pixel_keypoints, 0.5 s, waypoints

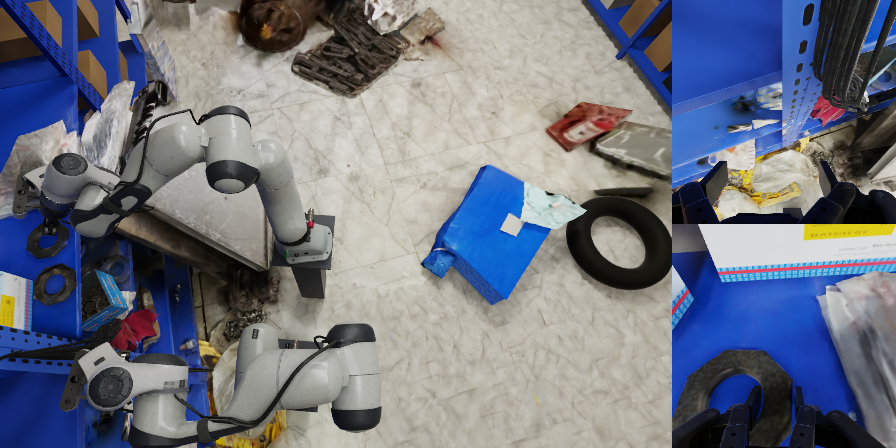R -865 3 1159, -64 41 65, -18 -90 39, 36. L -558 403 984, -44 30 84, 8 -92 38, 87. Camera 1443, 0 -39 -92

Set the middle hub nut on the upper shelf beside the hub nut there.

R216472483208516481211481488 L281738500289700501277773498
